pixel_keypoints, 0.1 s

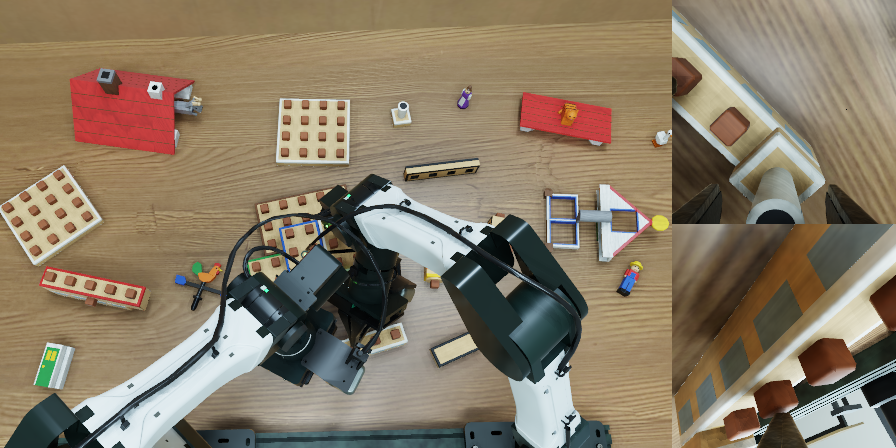R 30 172 841, -16 86 48, 76 42 -50, 0. L -33 189 817, 22 44 87, -47 83 -30, 42. Camera 906, 0 -34 -94

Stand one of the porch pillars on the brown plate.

R539578523527667527537677527 L453662501474705508481686493
